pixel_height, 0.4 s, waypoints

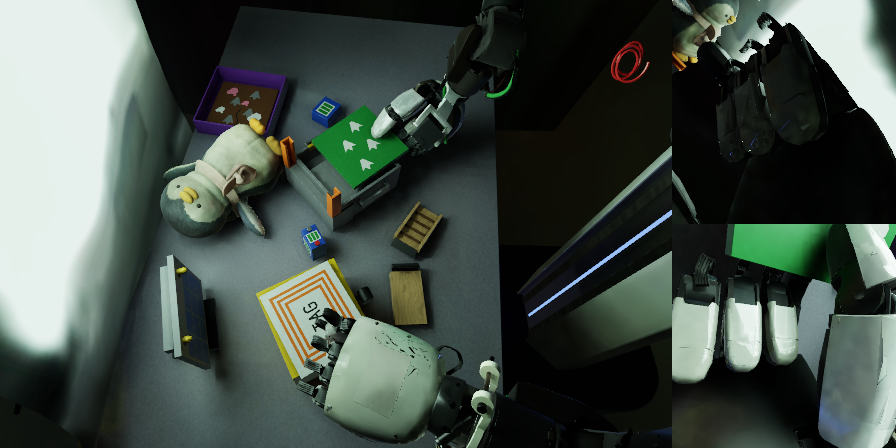R 74 602 484, -96 22 15, -25 -95 -21, 8, tips 42 89 65, 45 56 70, 24 75 5, 38 73 -10, 51 70 -25. L 26 490 97, -6 67 74, -93 -31 20, 35, tips 34 -99 75, 37 -39 78, 22 -73 12, 37 -72 -1, 51 -71 -14. Camera 678, 0 89 46, 100 0 0

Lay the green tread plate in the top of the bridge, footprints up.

R378136075500499499520t500505502i500496502 L358346188500500500506t500500500i500499500
